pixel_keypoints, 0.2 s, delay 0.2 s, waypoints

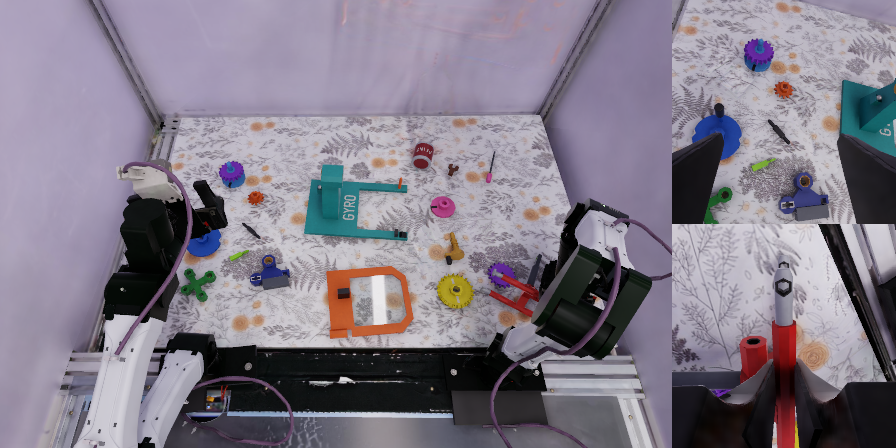R 460 165 928, 21 76 61, -50 62 -60, 14. L -271 -39 824, -2 -67 75, 97 -19 -15, 84. Camera 965, -1 -51 -86

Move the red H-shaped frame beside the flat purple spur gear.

R715560503711616494708625502 L345535500
